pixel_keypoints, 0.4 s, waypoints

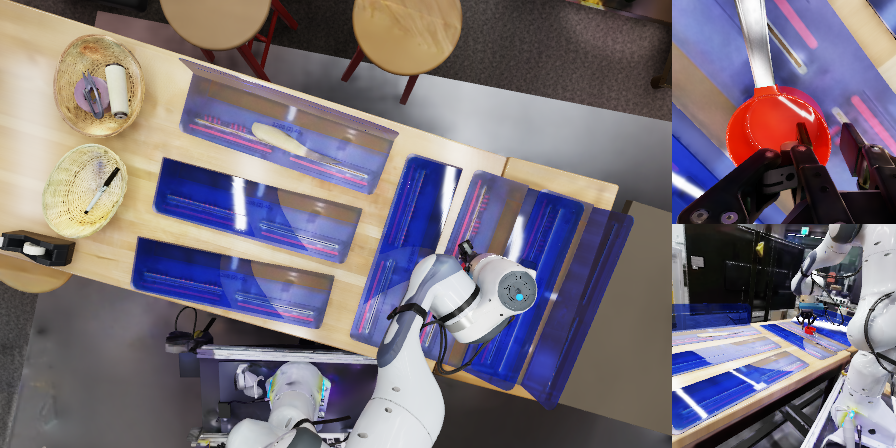R 326 96 1099, 6 -6 100, -49 -87 -2, 28. Camera 1101, 0 16 -99

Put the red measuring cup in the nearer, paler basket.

R645570501636570500627548501
